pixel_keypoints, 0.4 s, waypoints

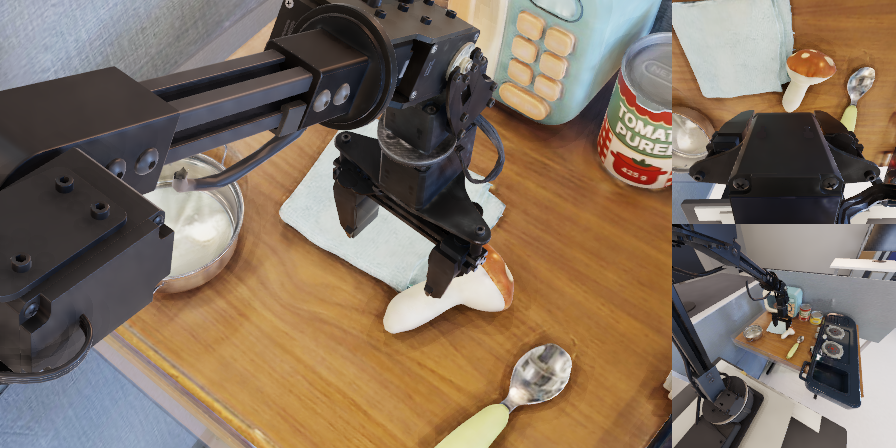R 38 9 631, 0 55 83, 75 55 -36, 56. Camera 613, 0 -55 -84

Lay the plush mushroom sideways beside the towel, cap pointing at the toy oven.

R598372489526513491640629490
